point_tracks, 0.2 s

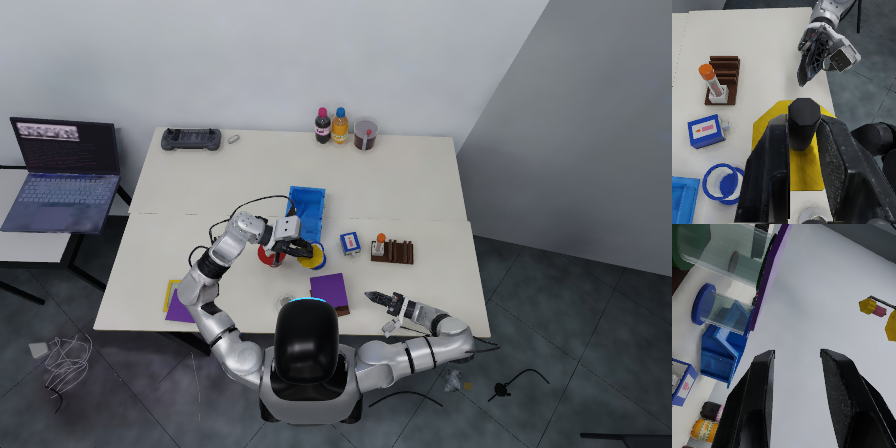R 92 197 1032, -92 -31 22, -17 -16 -97, 27. L -67 65 892, 82 34 45, -8 86 -50, 15. Camera 1129, 2 -48 -88
0: (410.4, 309.9, 1.006)
1: (369.6, 294.0, 1.055)
2: (368.2, 294.4, 1.009)
10: (263.0, 234.6, 0.837)
11: (307.6, 257.2, 0.883)
12: (309.2, 244.3, 0.900)

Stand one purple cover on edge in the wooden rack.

0: (409.2, 322.1, 1.008)
1: (369.8, 303.0, 1.060)
2: (369.5, 300.5, 1.015)
10: (263.0, 234.8, 0.837)
11: (307.9, 254.6, 0.887)
12: (308.9, 247.1, 0.897)
